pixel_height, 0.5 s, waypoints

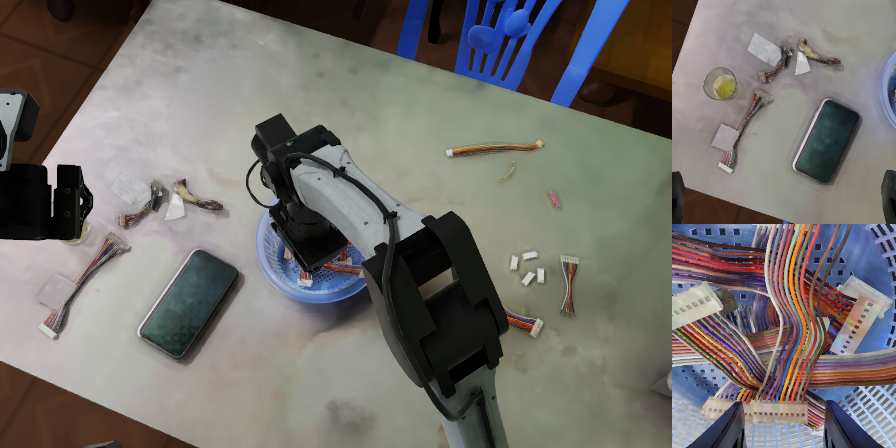R -43 834 331, -6 99 -9, 56 -4 -83, 40. L -303 554 281, 4 89 46, 100 -2 -5, 98. Camera 872, 0 91 42, 100 0 0

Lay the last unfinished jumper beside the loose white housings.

R307257035499501500494 L035199319500500500500
